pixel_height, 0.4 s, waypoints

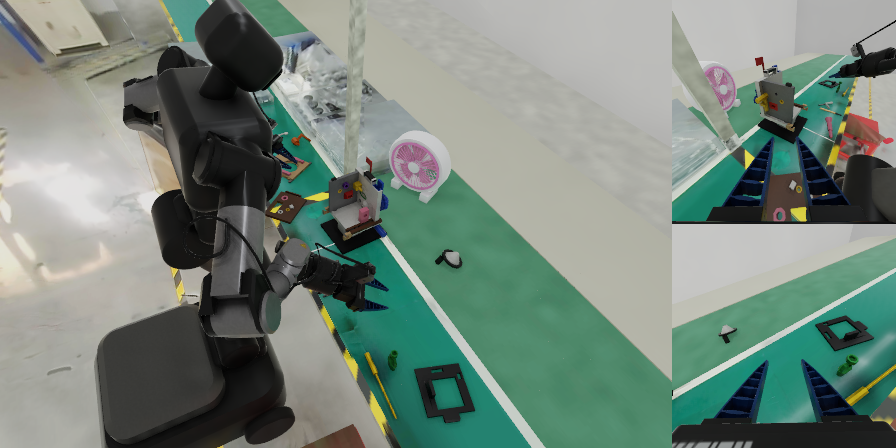R 140 949 632, 88 48 -1, -9 14 -99, 48. L -135 882 1107, 84 27 -47, -48 -2 -88, 30. Camera 1081, 1 73 69, 100 -1 0

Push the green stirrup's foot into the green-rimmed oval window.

R370330100479544479500 L291164198500500500501
